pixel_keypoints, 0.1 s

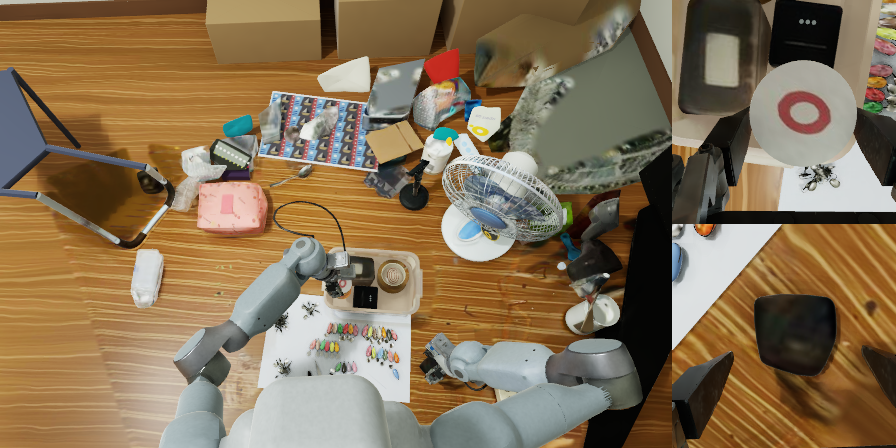R 314 443 1464, -7 33 94, 74 -62 28, 90. L 17 190 1473, 30 36 88, 7 92 -40, 63. Camera 1574, 0 -41 -91

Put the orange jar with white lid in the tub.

R609710512588729512610697510 L493582523505607526505588515
